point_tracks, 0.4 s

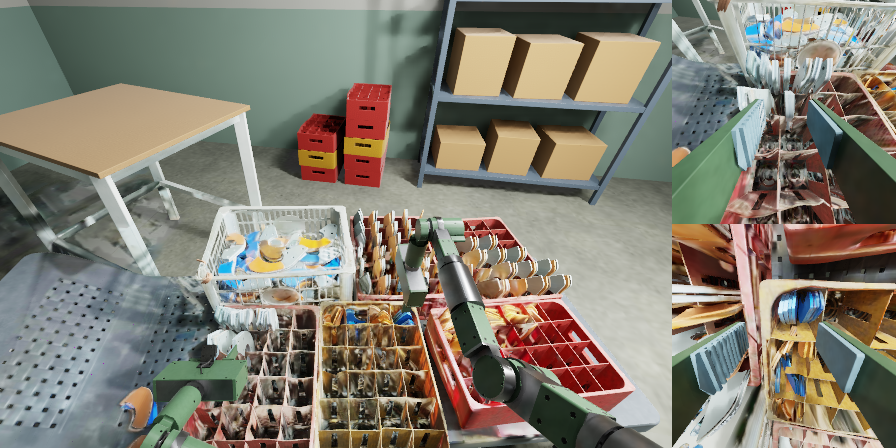R 194 214 920, 0 71 70, 5 70 -71, 62. L -257 295 736, 2 -7 100, 100 -2 -2, 38. Base. Camera 908, -1 -79 -62
0: (410.2, 273.3, 0.836)
1: (400.6, 286.5, 0.949)
2: (406.4, 311.2, 0.891)
10: (201.7, 381.4, 0.617)
11: (237.1, 352.0, 0.736)
12: (211.9, 352.3, 0.737)
base: (0.000, 0.000, 0.000)

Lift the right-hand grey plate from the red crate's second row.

0: (411.6, 273.6, 0.835)
1: (401.0, 287.9, 0.947)
2: (406.7, 311.9, 0.889)
10: (206.2, 379.4, 0.631)
11: (239.7, 351.5, 0.750)
12: (215.8, 351.8, 0.751)
base: (0.000, 0.000, 0.002)
